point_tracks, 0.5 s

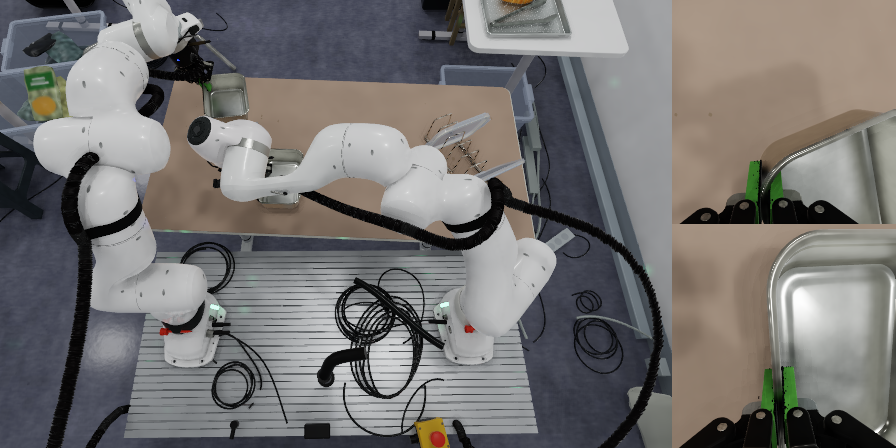R -227 -139 1173, 22 19 96, 98 -5 -21, 6. L -413 -439 1225, 20 39 90, 98 -5 -20, 8. Camera 1080, 1 -39 -92
0: (243.9, 164.9, 1.058)
1: (257.4, 178.7, 1.176)
2: (265.5, 178.1, 1.170)
10: (185.4, 57.0, 1.117)
11: (210.4, 85.7, 1.222)
12: (202.4, 86.8, 1.227)

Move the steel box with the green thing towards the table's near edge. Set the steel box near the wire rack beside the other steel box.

0: (243.6, 167.4, 1.069)
1: (253.1, 180.7, 1.189)
2: (269.0, 179.4, 1.178)
10: (185.5, 56.9, 1.116)
11: (209.4, 85.8, 1.222)
12: (203.6, 86.6, 1.226)
